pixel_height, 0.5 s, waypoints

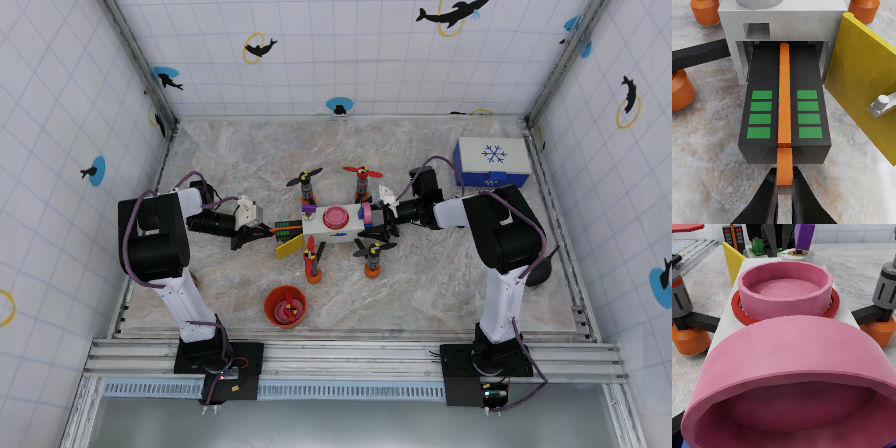R 46 870 500, -96 27 -5, -5 2 100, 75. L -191 886 477, 86 51 8, 10 -2 -99, 7. Camera 950, -2 87 49, 100 2 0

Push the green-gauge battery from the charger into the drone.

R361221079500500500460 L272231066502501499493
